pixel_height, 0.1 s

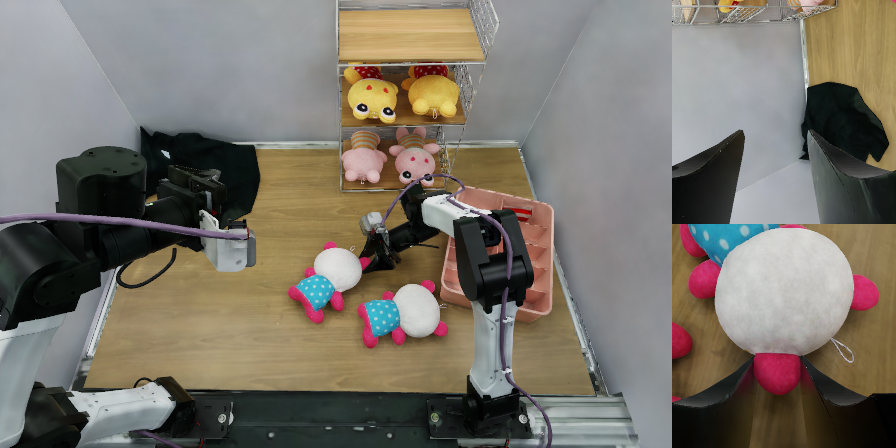R 47 858 433, -87 43 -24, -26 0 97, 31. L -187 456 348, 54 50 67, -12 84 -52, 50. Camera 907, -2 84 54, 100 2 0

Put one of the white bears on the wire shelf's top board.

R368248112504514500490 L216192451500500500501
